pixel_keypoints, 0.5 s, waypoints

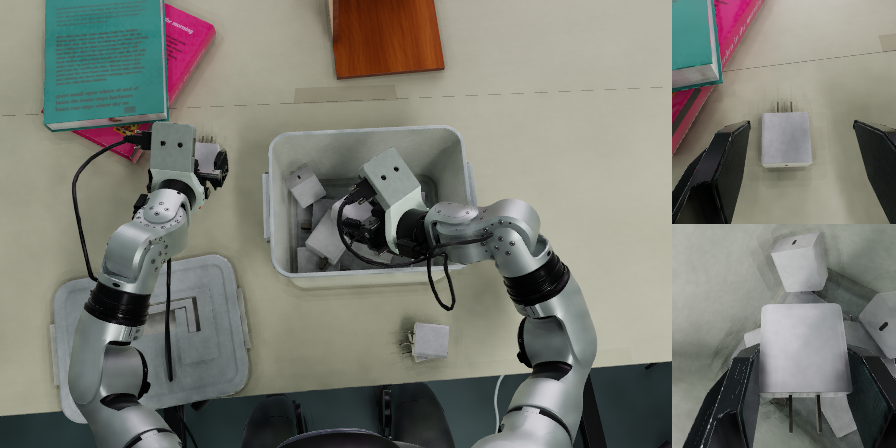R 25 -10 846, -59 -16 79, 74 -50 45, 41. L -183 -96 900, 11 -59 80, 99 10 -6, 60. Camera 918, 0 -28 -96

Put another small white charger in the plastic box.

R565516504488506508515478500 L337477522392406521332398520
